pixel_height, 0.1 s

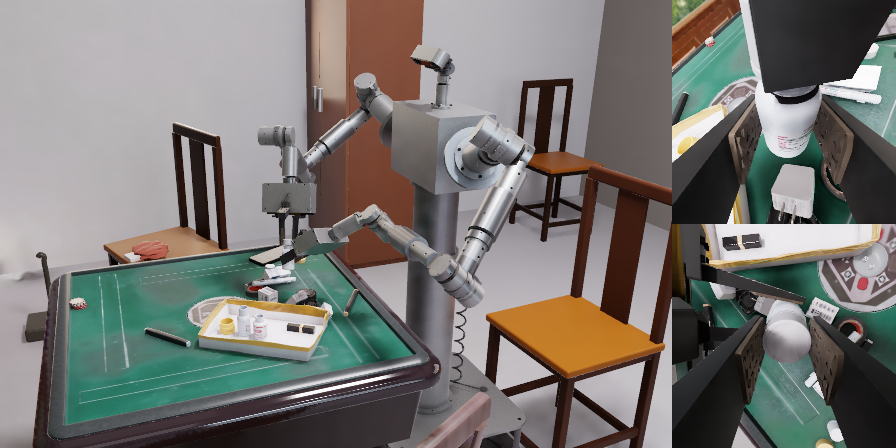R -135 677 1718, -2 94 -33, -94 9 32, 28. L -132 725 1699, -75 57 33, 55 28 79, 34. Camera 862, 0 34 94, 100 0 0

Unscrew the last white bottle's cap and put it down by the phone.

R288239188500472511489 L289257142501501500490
